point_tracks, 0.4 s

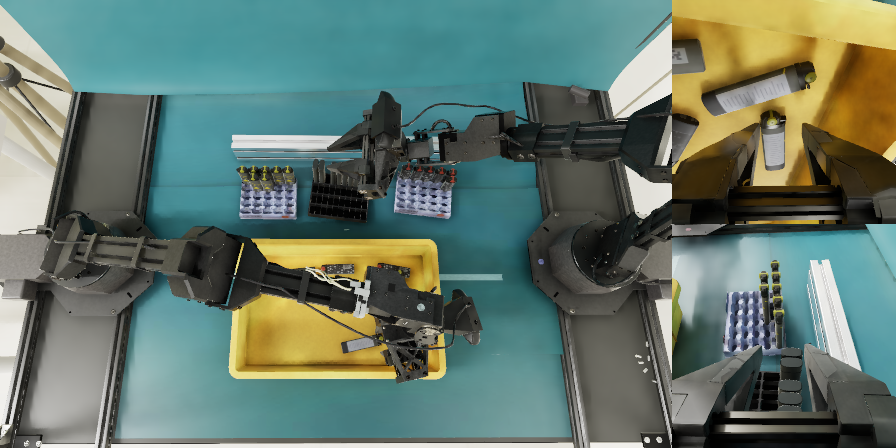R -5 -120 737, -92 4 39, 8 -96 29, 31. L 89 214 749, -20 44 87, 21 89 -40, 31. Camera 806, 1 -29 -96
0: (398.1, 149.6, 0.690)
1: (332.0, 170.2, 0.730)
2: (334.2, 144.6, 0.744)
10: (408.0, 326.2, 0.644)
11: (388.3, 355.1, 0.738)
12: (381.0, 327.0, 0.759)

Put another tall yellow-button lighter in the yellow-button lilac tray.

0: (432.9, 152.2, 0.653)
1: (361.4, 174.0, 0.694)
2: (363.2, 146.3, 0.708)
10: (407.0, 325.4, 0.658)
11: (386.8, 353.9, 0.752)
12: (379.5, 326.0, 0.773)
